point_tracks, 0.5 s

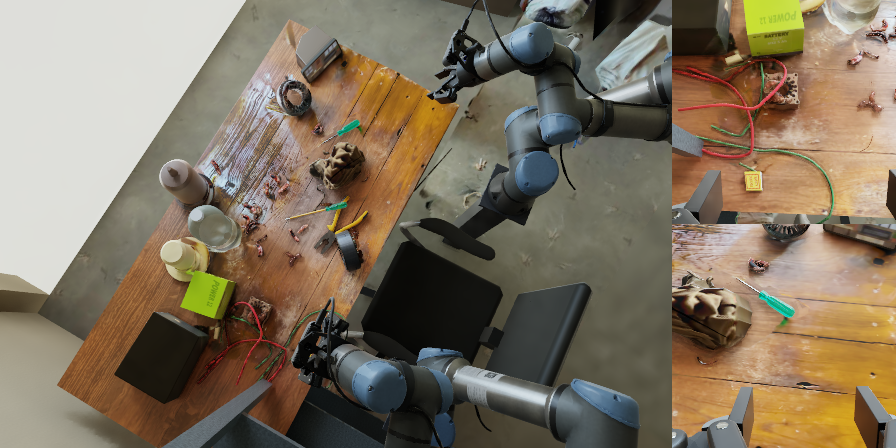R 258 -359 1167, -46 1 89, 37 -90 21, 58. L -57 255 983, -43 -2 90, 43 -88 19, 88. Camera 1440, -1 -22 -98
0: (468.7, 71.4, 1.060)
1: (430.3, 98.6, 1.159)
2: (440.1, 73.5, 1.175)
10: (333.3, 355.8, 0.875)
11: (320.7, 317.9, 0.994)
12: (298.9, 363.6, 0.973)

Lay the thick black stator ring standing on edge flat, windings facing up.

0: (458.8, 113.5, 1.110)
1: (420.3, 136.6, 1.201)
2: (426.7, 110.8, 1.217)
